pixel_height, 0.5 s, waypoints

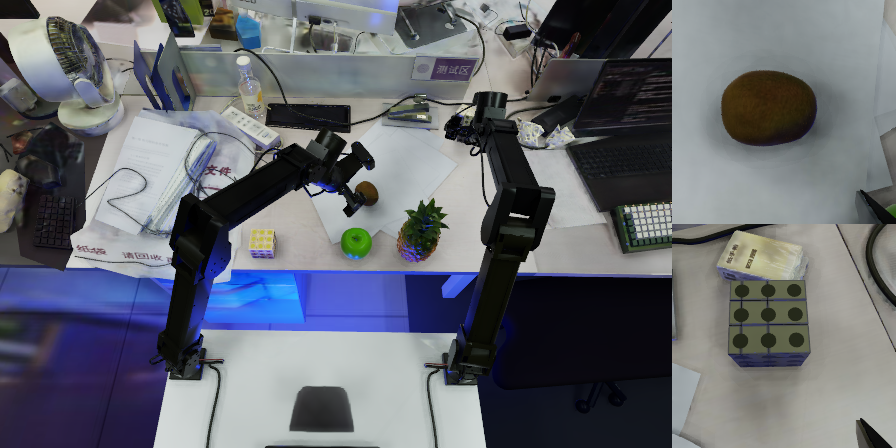R 392 813 699, 21 75 63, 95 -2 -30, 87. L 48 817 520, 47 84 28, 52 -1 -86, 87. Camera 911, 2 89 46, 100 -2 0

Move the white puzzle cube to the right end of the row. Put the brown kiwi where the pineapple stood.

R475131099502497501501 L349190094500500500501
